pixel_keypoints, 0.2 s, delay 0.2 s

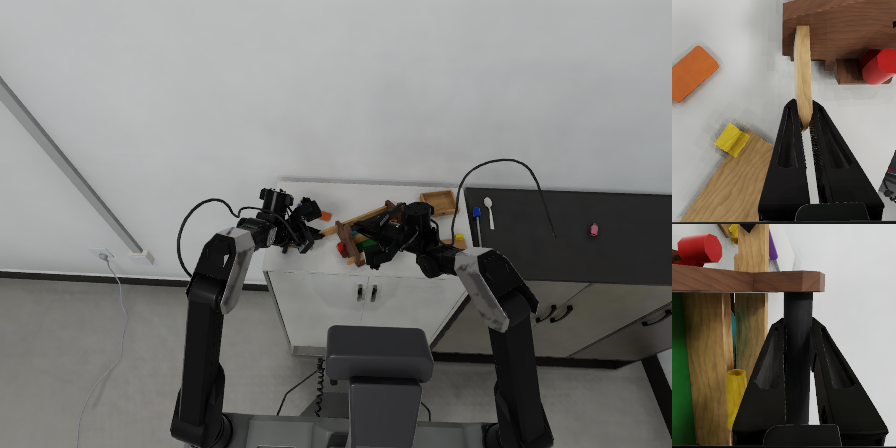R 59 7 975, -81 -23 54, -17 -80 -58, 16. L -43 29 1029, 69 8 72, 45 74 -50, 7. Camera 927, 0 -56 -83

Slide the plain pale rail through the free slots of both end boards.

R564523505524512501523503512 L456509504490516506487509501
